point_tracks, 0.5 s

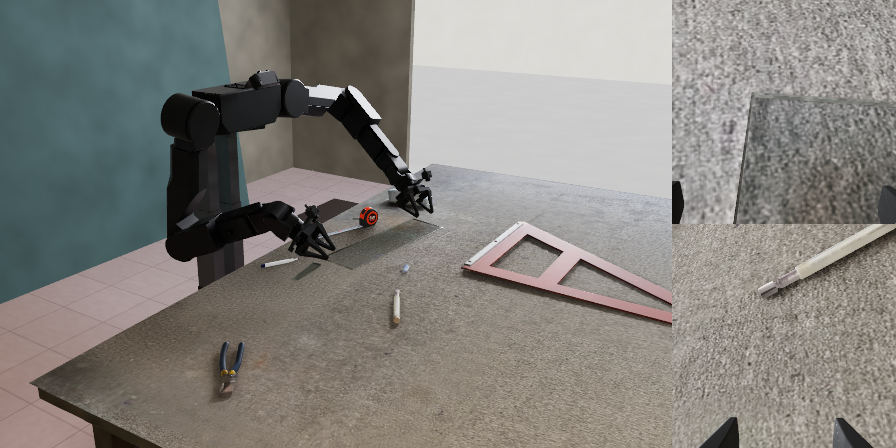R -22 74 1799, 82 57 -6, -44 56 -70, 38. L 296 -41 2281, 50 82 -26, -66 16 -74, 84. Camera 791, 0 -94 -34
0: (291.2, 226.0, 1.805)
1: (332.7, 245.4, 1.819)
2: (322.9, 258.2, 1.778)
10: (404.8, 183.3, 2.312)
11: (414.7, 214.3, 2.242)
12: (431.9, 209.7, 2.319)

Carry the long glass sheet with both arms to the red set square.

0: (290.6, 226.3, 1.805)
1: (332.0, 246.0, 1.819)
2: (322.2, 258.7, 1.778)
10: (404.1, 183.5, 2.308)
11: (413.4, 214.4, 2.236)
12: (431.2, 210.4, 2.313)
